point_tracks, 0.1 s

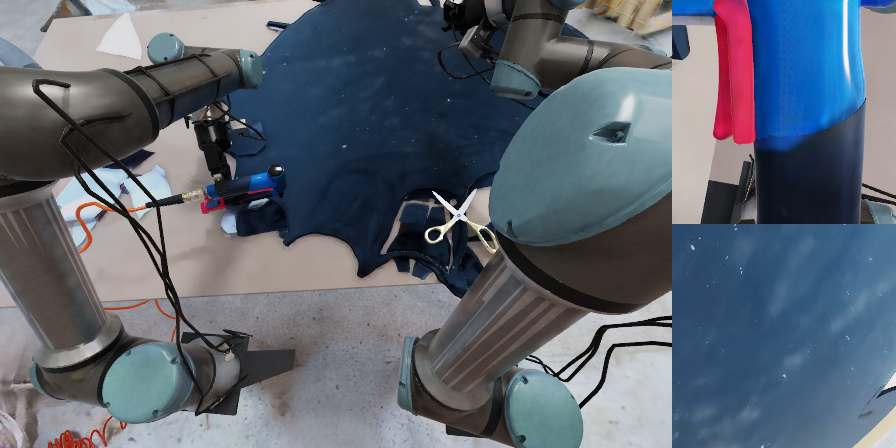R 262 -466 681, -23 -39 89, -84 -37 -38, 0. L -265 -77 692, 25 95 -15, 10 -18 -98, 48. Camera 741, -5 -39 -92
0: (483.2, 11.6, 0.575)
1: (451.2, 27.5, 0.685)
2: (445.2, 22.0, 0.678)
10: (214.7, 145.3, 0.711)
11: (220.3, 187.0, 0.659)
12: (228.1, 195.5, 0.726)

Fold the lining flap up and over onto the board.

0: (483.0, 11.7, 0.575)
1: (451.1, 27.6, 0.686)
2: (445.1, 22.1, 0.678)
10: (233.6, 169.1, 0.682)
11: (227.2, 218.6, 0.650)
12: (231.3, 220.6, 0.677)
